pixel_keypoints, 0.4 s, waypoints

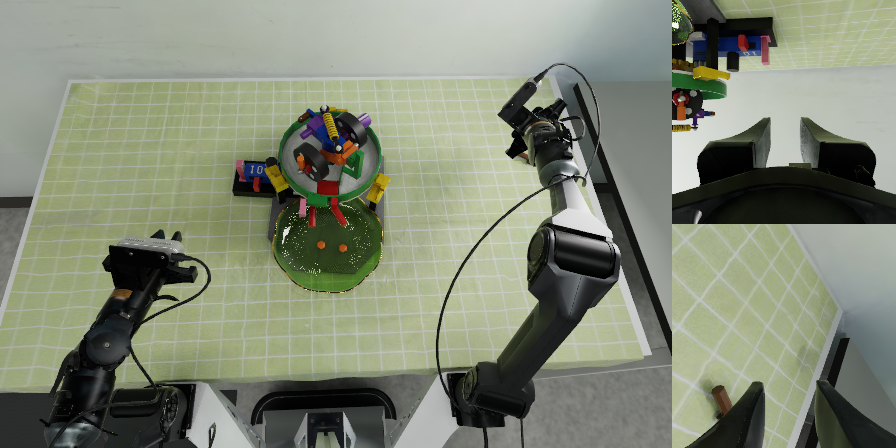R 436 -227 901, 27 -40 88, 55 -68 -48, 26. L -290 26 691, 10 -65 75, -99 -13 2, 23. Camera 868, 3 -41 -91

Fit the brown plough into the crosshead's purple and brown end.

R732384568706410564716380583 L301602500321520500348524500
